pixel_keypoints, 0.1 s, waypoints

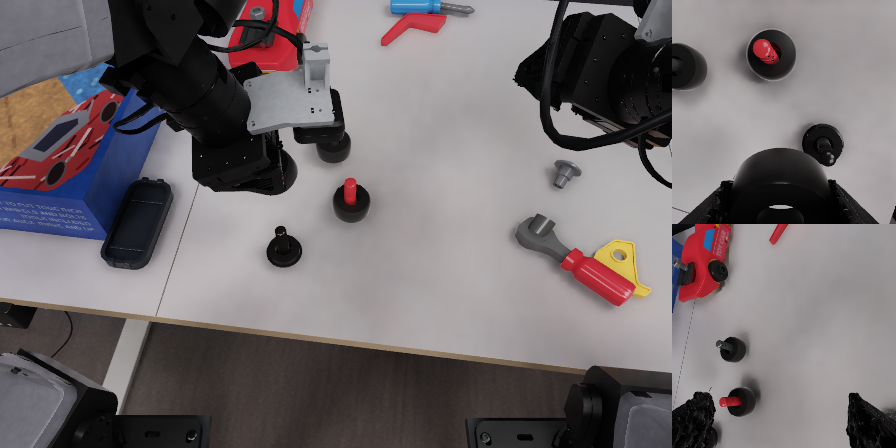R 192 -121 477, -31 -22 92, 88 29 37, 66. L -64 -56 533, 34 37 87, 12 89 -43, 44. Camera 555, -1 -53 -85

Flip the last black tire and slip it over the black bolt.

R849264481698291520789325483 L381316492422453510423427476
